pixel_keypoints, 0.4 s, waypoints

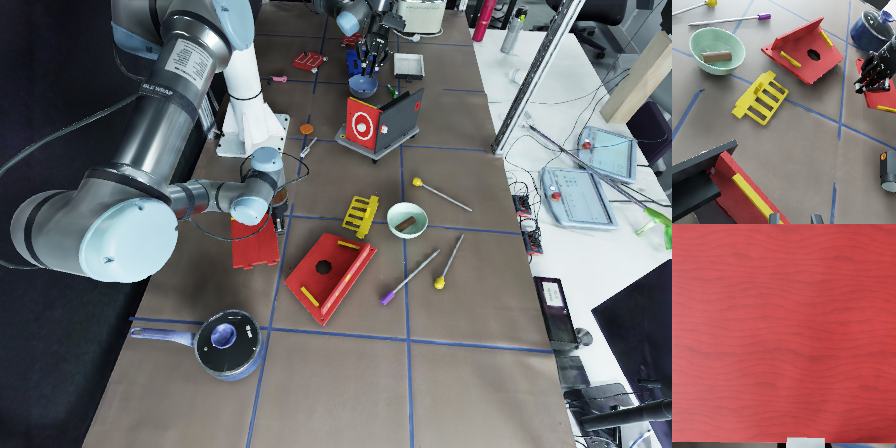R -176 13 1143, -1 57 82, -20 -81 55, 25. L 105 -498 1188, -24 91 33, -91 -10 -40, 23. Camera 1024, 1 -57 -82

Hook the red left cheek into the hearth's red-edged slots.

R440470495446509502444501490 L541220499526277501534282498
